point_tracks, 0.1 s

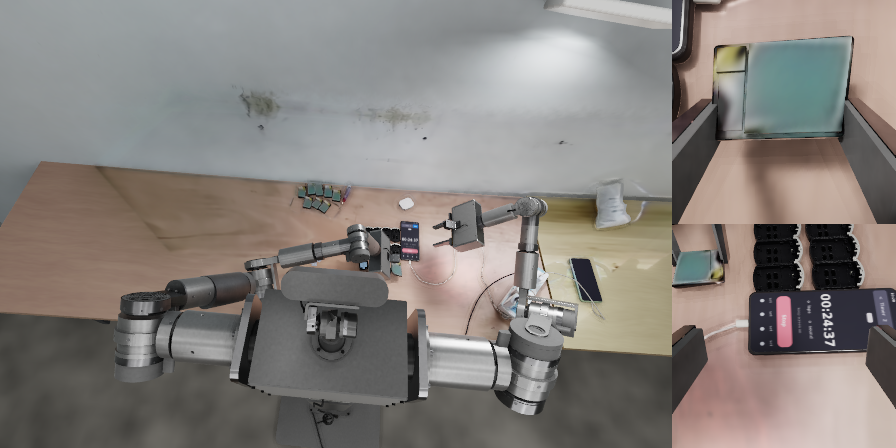R 347 41 1224, -65 30 70, 12 -87 48, 62. L 202 157 1283, 47 45 76, -7 88 -48, 44. Camera 1236, 1 -48 -88
0: (468.9, 225.5, 1.140)
1: (437.2, 246.6, 1.204)
2: (436.9, 225.6, 1.244)
10: (379.3, 254.9, 1.193)
11: (392.1, 276.1, 1.268)
12: (392.0, 259.4, 1.299)

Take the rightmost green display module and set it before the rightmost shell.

0: (468.9, 225.5, 1.140)
1: (437.2, 246.5, 1.204)
2: (436.9, 225.6, 1.244)
10: (378.2, 256.6, 1.205)
11: (390.7, 276.1, 1.284)
12: (390.6, 262.4, 1.309)
